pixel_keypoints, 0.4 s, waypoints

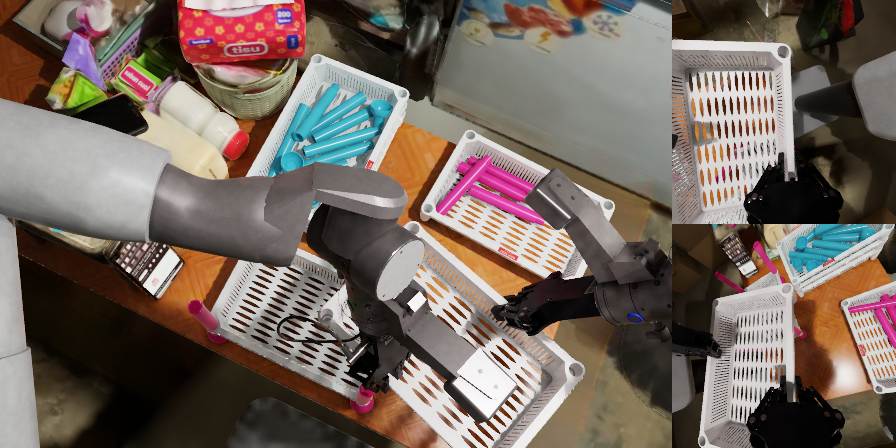R 203 101 768, -55 21 81, 66 -49 57, 13. L 60 176 737, 11 64 76, -70 60 -40, 15. Camera 1018, 0 -34 -94

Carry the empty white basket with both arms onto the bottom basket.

R618495544548553536555537527 L425602519448691523458670516
